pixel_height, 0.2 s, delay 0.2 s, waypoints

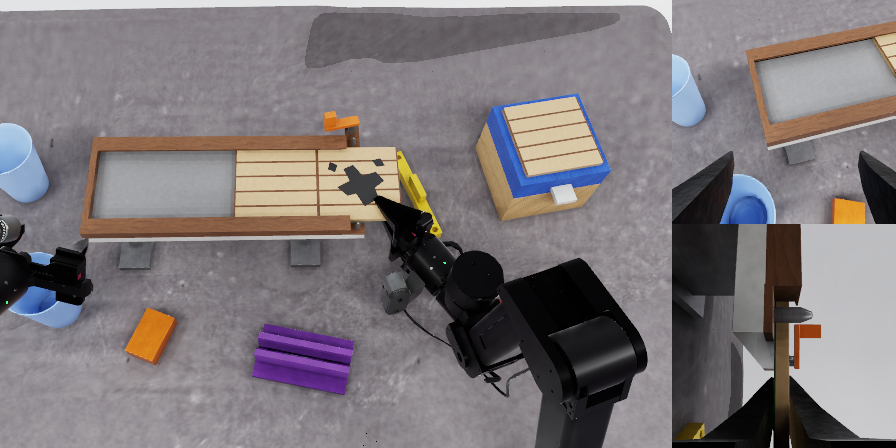R 96 827 429, -61 0 80, 0 -100 0, 7. L -295 695 307, 17 64 75, 97 0 -23, 72. Camera 928, 3 90 43, 100 -4 0

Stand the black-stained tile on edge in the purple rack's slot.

R397205101499500499493 L049241233500499499501
